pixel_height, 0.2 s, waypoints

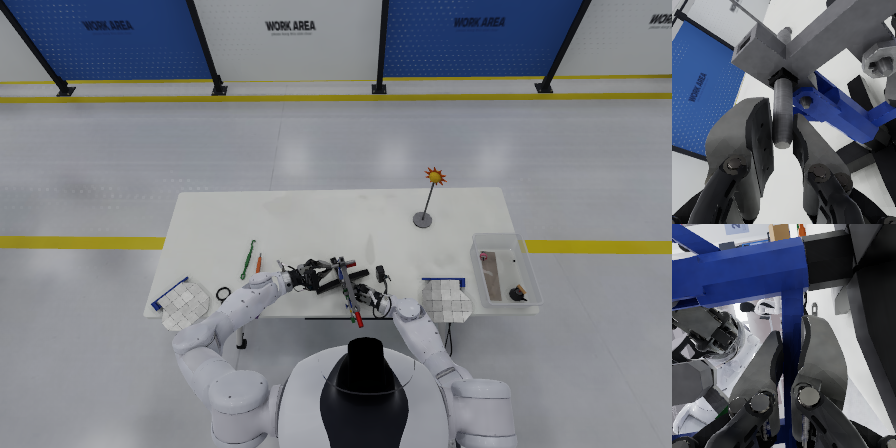R 3 1271 559, -86 9 49, 4 99 -12, 13. L -55 1180 594, 92 11 37, 19 71 -67, 12. Camera 1335, -2 84 55, 100 3 0

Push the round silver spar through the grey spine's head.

R346286064500500500487 L331267154500500500488
